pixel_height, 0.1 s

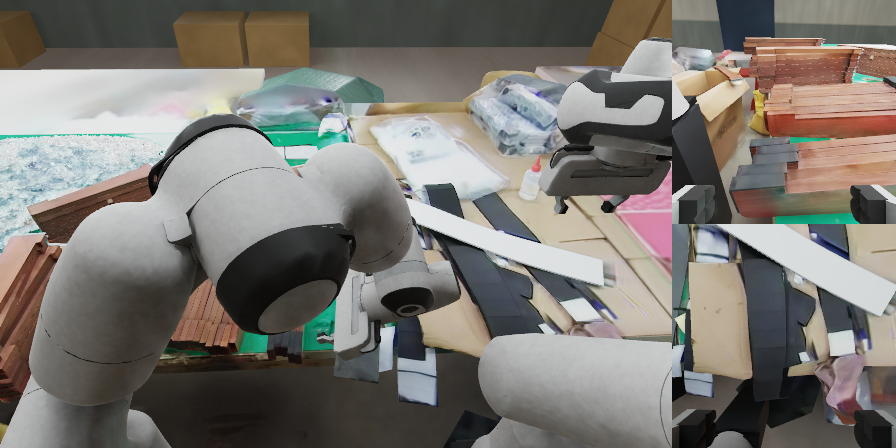R 464 434 565, -1 100 -3, 100 2 7, 78. L -15 687 496, -86 50 5, 4 -2 100, 78. Camera 800, 1 65 76, 100 -1 0

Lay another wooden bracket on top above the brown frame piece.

R585207366 L333332088507494524501
